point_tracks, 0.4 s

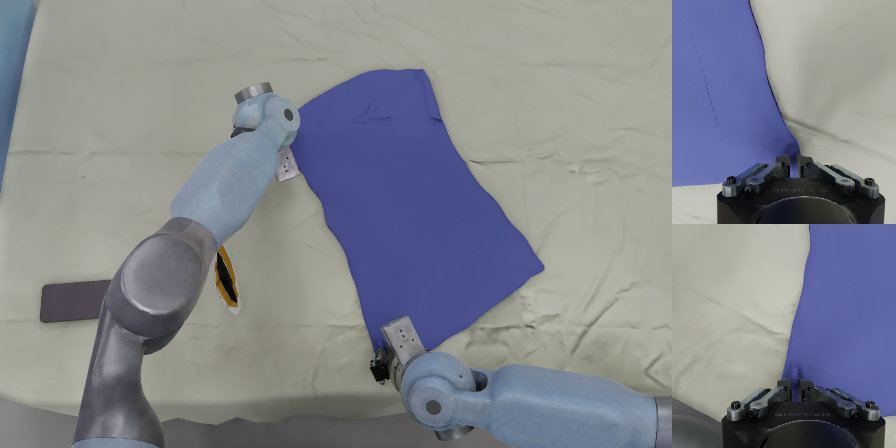R 83 220 1096, -16 3 99, 89 -44 16, 9. L -122 -173 1243, -5 -8 100, -94 35 -2, 10. Camera 1122, 0 -35 -94
0: (401.5, 363.0, 0.978)
1: (375.9, 353.8, 1.094)
2: (390.6, 345.9, 1.098)
10: (271.8, 132.8, 1.123)
11: (267.6, 139.6, 1.243)
12: (281.8, 134.4, 1.243)

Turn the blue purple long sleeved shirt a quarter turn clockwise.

0: (317.2, 381.0, 0.968)
1: (308.7, 366.0, 1.087)
2: (319.9, 363.5, 1.088)
10: (275.3, 139.2, 1.137)
11: (279.7, 131.9, 1.254)
12: (289.6, 130.8, 1.252)
